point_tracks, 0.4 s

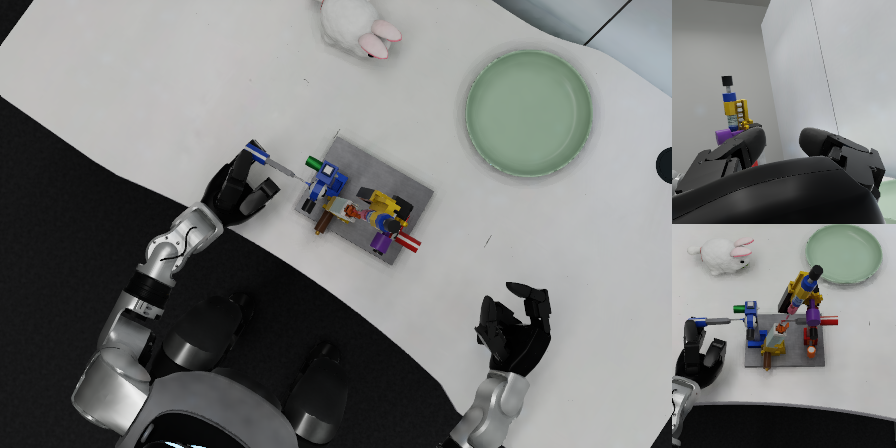R 225 95 1217, -45 -82 -35, 82 -54 21, 28, tips -10 56 134, -11 93 132, -47 33 64. L -118 -102 1264, 45 -57 -68, 34 -60 73, 15, tips 4 70 123, 6 93 129, 44 39 55. Camera 1392, 0 -7 -100
0: (532.4, 360.3, 1.259)
1: (486.4, 302.8, 1.212)
2: (513.7, 283.4, 1.222)
3: (-0.010, 0.056, 0.134)
4: (-0.011, 0.093, 0.132)
5: (-0.047, 0.033, 0.064)
10: (222.3, 201.8, 1.346)
11: (257.9, 145.7, 1.276)
12: (247.9, 158.9, 1.251)
13: (0.004, 0.070, 0.123)
14: (0.006, 0.093, 0.129)
15: (0.044, 0.039, 0.055)

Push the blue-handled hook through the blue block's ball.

0: (532.2, 360.2, 1.260)
1: (484.4, 304.1, 1.212)
2: (515.5, 282.1, 1.223)
4: (-0.011, 0.092, 0.132)
10: (224.4, 203.0, 1.345)
11: (258.5, 150.1, 1.270)
12: (252.8, 157.7, 1.256)
